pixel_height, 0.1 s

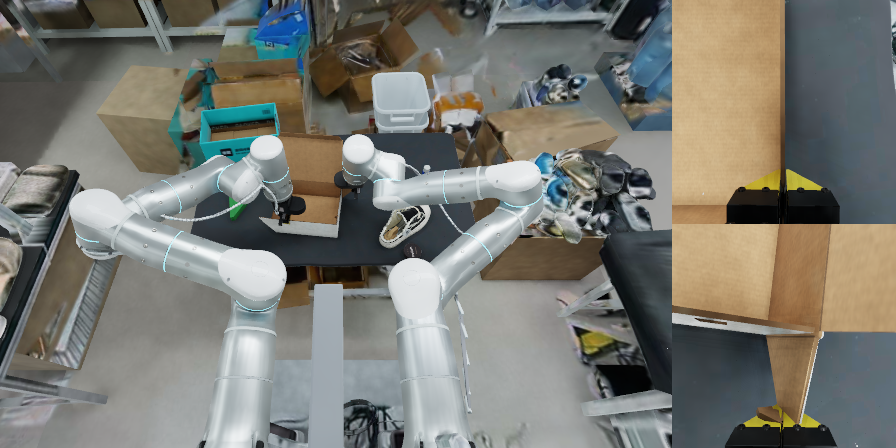R 56 1192 919, 0 94 34, 0 -34 94, 0. L -222 1179 750, 0 100 0, -13 0 -99, 3. Camera 1266, -2 85 53, 100 2 0

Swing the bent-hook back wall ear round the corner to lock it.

R356190071500491500500 L287223085499500500497
